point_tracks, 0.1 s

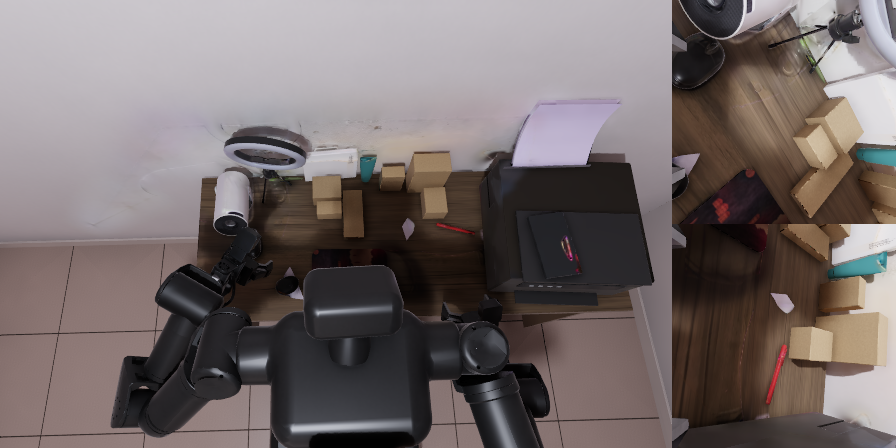R 339 198 1188, -16 -57 81, 98 -16 8, 107. L -215 84 1189, 27 -23 94, 83 54 -10, 83. Camera 1332, 0 -33 -95
0: (481.1, 332.0, 1.091)
1: (439.5, 302.0, 1.183)
2: (484.9, 293.7, 1.193)
10: (234.8, 269.8, 1.077)
11: (271.9, 265.7, 1.184)
12: (240.8, 244.8, 1.195)

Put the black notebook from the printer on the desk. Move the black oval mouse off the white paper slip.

0: (511.6, 340.8, 1.055)
1: (466.2, 310.5, 1.150)
2: (512.8, 301.4, 1.158)
10: (244.7, 274.9, 1.095)
11: (278.1, 282.1, 1.201)
12: (253.5, 255.2, 1.220)
